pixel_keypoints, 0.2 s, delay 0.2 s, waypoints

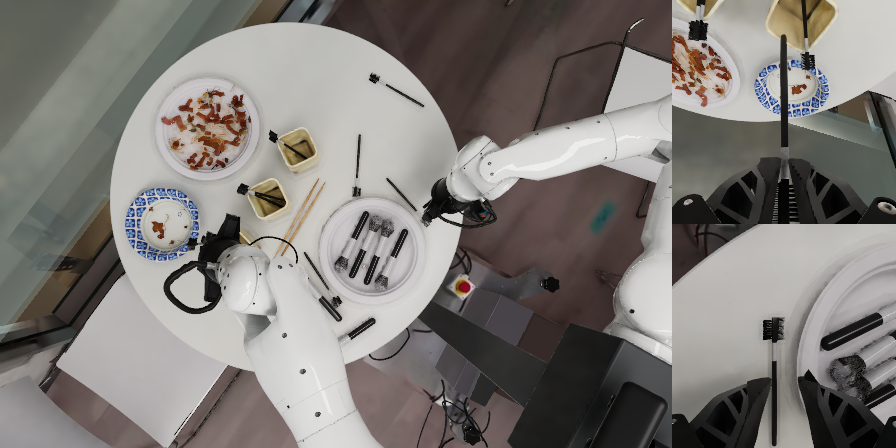R 224 -35 1032, -20 25 95, -71 63 -31, 17. L -245 39 803, -57 -20 80, -28 96 4, 4. Camera 1112, 0 -6 -100

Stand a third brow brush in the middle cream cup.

R615454507596472505588483508 L392557510368538509370523510
